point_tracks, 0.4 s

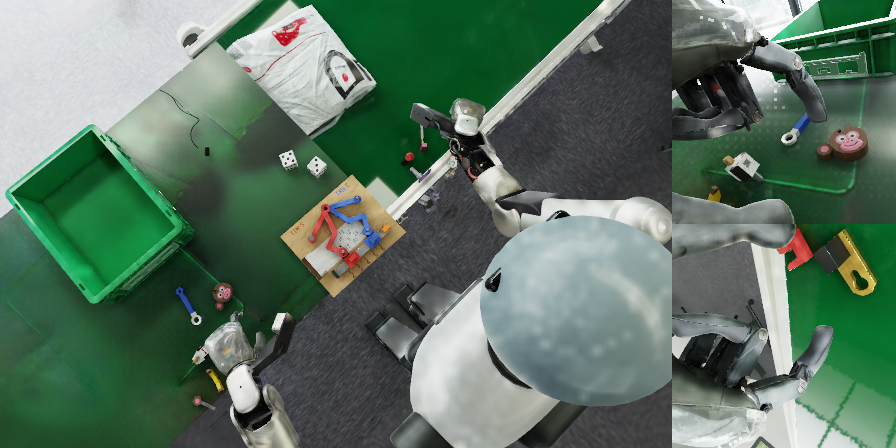R 333 -300 1319, 4 18 98, 33 -93 16, 55, tips 96 89 104, 39 160 136, 15 103 70, -4 109 76, -20 105 68. L -205 247 1063, 1 -6 100, 66 75 4, 55, tips 98 -97 96, 41 -161 135, 15 -101 70, -3 -112 70, -17 -107 70. Camera 1236, -1 -18 -98
0: (457.1, 105.0, 1.201)
1: (444.2, 134.4, 1.313)
2: (451.6, 111.9, 1.325)
3: (0.096, 0.089, 0.104)
4: (0.039, 0.160, 0.136)
5: (0.015, 0.103, 0.070)
6: (-0.004, 0.109, 0.076)
7: (-0.020, 0.105, 0.068)
10: (238.5, 343.6, 0.943)
11: (260.7, 338.6, 1.064)
12: (239.9, 315.5, 1.062)
13: (0.098, -0.097, 0.096)
14: (0.041, -0.161, 0.135)
15: (0.015, -0.101, 0.070)
16: (-0.003, -0.112, 0.070)
17: (-0.017, -0.107, 0.070)

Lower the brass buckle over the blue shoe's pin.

0: (455.2, 109.6, 1.231)
1: (443.8, 133.8, 1.345)
2: (448.5, 119.7, 1.352)
3: (0.092, 0.099, 0.104)
4: (0.039, 0.143, 0.134)
10: (238.6, 343.5, 0.943)
11: (261.4, 339.5, 1.064)
12: (239.1, 314.7, 1.061)
13: (0.098, -0.098, 0.096)
14: (0.041, -0.160, 0.135)
